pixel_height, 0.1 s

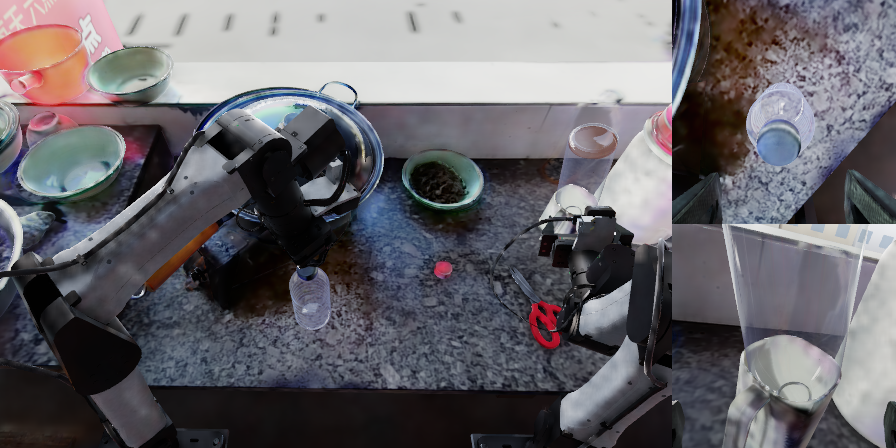R 461 661 500, 24 10 96, 95 -23 -22, 98. L -53 541 371, 16 97 16, 61 2 -79, 62. Camera 791, -1 80 61, 100 1 0

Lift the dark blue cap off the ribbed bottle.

R584216149509499496500 L305246250500501501499
